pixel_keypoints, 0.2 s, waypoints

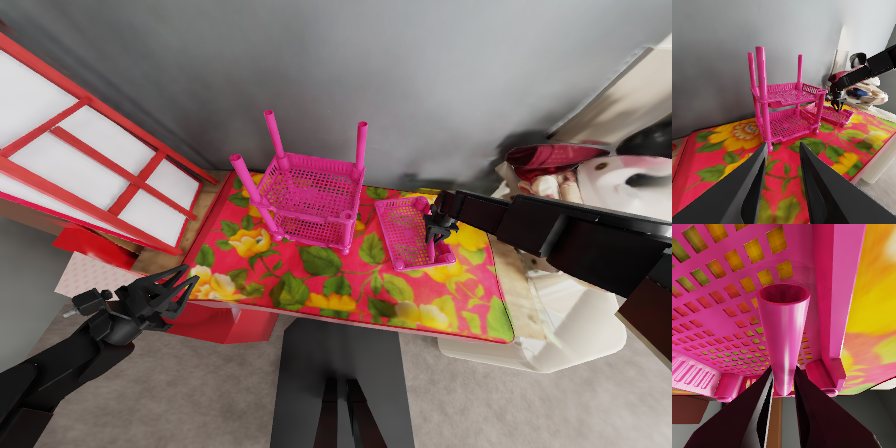R 344 63 684, -7 79 61, 98 17 -10, 22. L -310 106 392, 61 -65 45, 79 53 -31, 36. Base. Camera 671, 0 -51 -86

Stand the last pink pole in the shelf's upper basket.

R618465337594503389600505394 L290652502360586503346565498
